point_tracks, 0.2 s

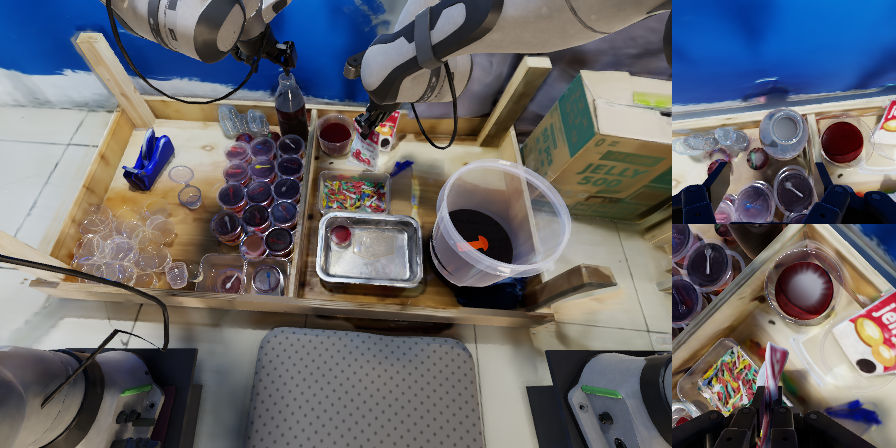R 76 -225 844, -25 39 88, 72 -53 44, 10. L -148 -357 792, 9 8 99, 98 16 -11, 73. Camera 830, 0 -45 -90
0: (385.4, 97.6, 0.738)
1: (362.6, 135.2, 0.837)
2: (370.9, 130.1, 0.850)
10: (255.0, 36.9, 0.673)
11: (291.4, 71.8, 0.787)
12: (252.8, 67.1, 0.797)

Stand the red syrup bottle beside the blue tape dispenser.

0: (389.0, 97.3, 0.724)
1: (367.3, 135.0, 0.826)
2: (372.6, 131.1, 0.835)
10: (260.1, 34.0, 0.678)
11: (295.3, 70.6, 0.792)
12: (257.2, 63.6, 0.802)
